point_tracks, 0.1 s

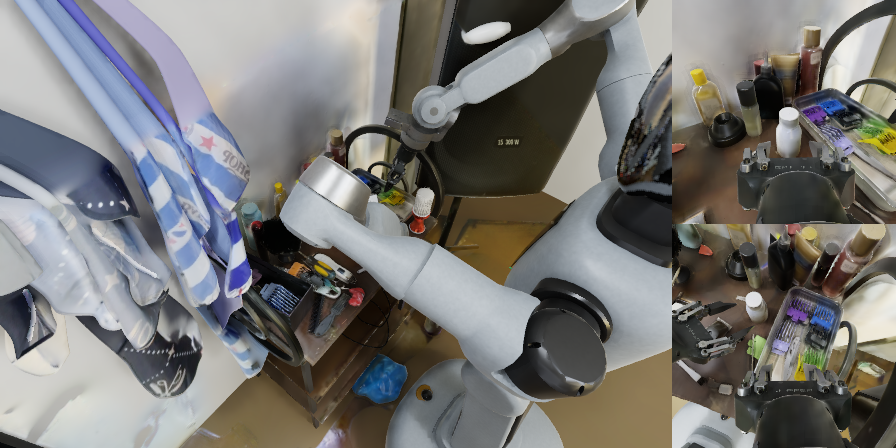R 153 -118 1121, -24 52 82, 33 -75 57, 46. L 30 -35 1142, -28 -22 93, 94 -27 22, 60. Camera 917, 0 -64 -77
0: (403.7, 157.2, 1.022)
1: (385.1, 192.0, 1.102)
2: (390.7, 176.3, 1.140)
10: (359.8, 220.8, 1.030)
11: (358.4, 208.8, 1.151)
12: (333.7, 215.8, 1.133)

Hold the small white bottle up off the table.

0: (403.7, 157.2, 1.022)
1: (385.0, 191.9, 1.102)
2: (390.7, 176.3, 1.140)
10: (357.5, 219.7, 1.044)
11: (356.4, 208.0, 1.165)
12: (331.7, 215.2, 1.147)
